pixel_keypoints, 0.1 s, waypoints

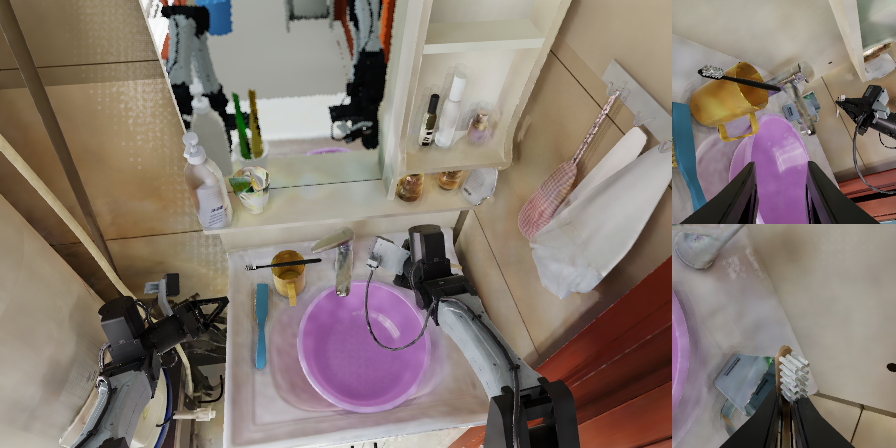R 155 66 919, -9 -22 97, 31 -93 -18, 9. L -237 161 838, 71 -39 58, 52 -27 -81, 31. Camera 958, 0 -61 -79

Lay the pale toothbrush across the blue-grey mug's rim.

R583554550567554544565541549 L328666499388617503382620497
